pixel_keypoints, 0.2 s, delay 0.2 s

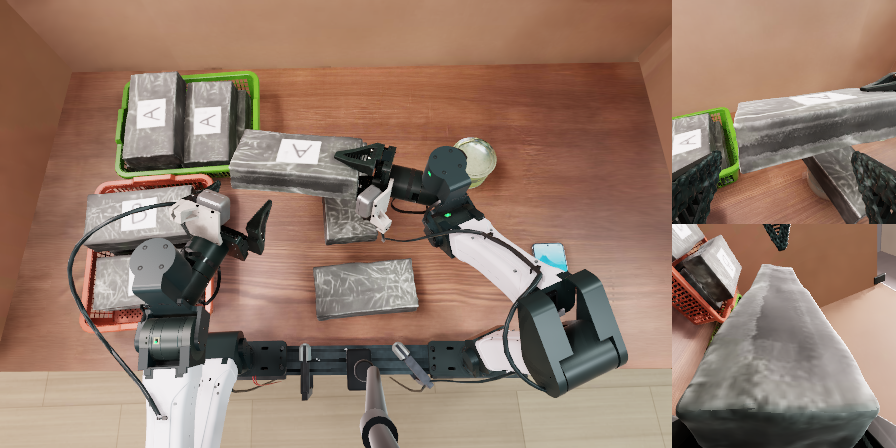R 8 -98 701, -96 -24 13, 6 -65 -76, 48. L -156 -43 648, 39 -80 45, 92 35 -17, 88. Camera 913, -2 -31 -95

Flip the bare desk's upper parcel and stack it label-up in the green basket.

R561440529500411511500401552 L367556505437484502380447500
